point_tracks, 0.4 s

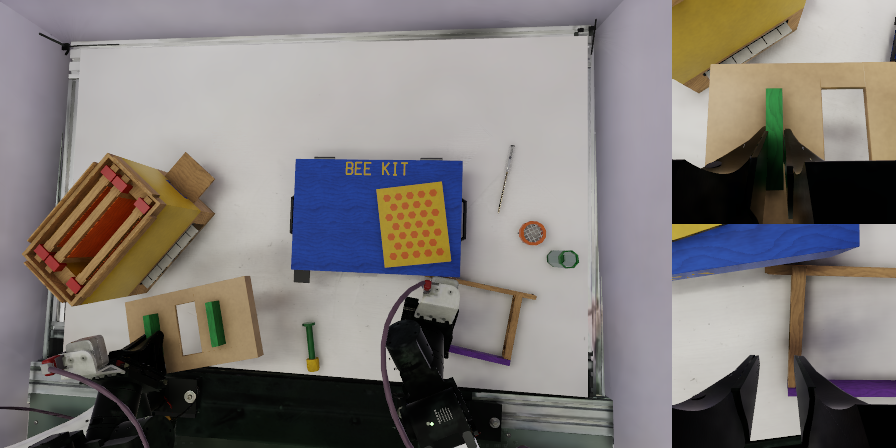R 163 170 800, 22 -50 84, 97 17 -15, 29. L -304 186 711, -4 -79 61, 95 -23 -22, 12. Camera 896, -13 -5 -99
0: (421.1, 367.2, 0.699)
1: (411.3, 313.8, 0.803)
2: (438.2, 319.1, 0.796)
10: (132.9, 415.2, 0.638)
11: (158.9, 335.8, 0.707)
12: (142.3, 339.1, 0.714)

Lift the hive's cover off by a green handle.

0: (431.5, 366.4, 0.713)
1: (420.1, 317.2, 0.821)
2: (445.8, 322.8, 0.814)
10: (161.1, 399.1, 0.708)
11: (175.2, 330.6, 0.785)
12: (165.5, 333.4, 0.788)
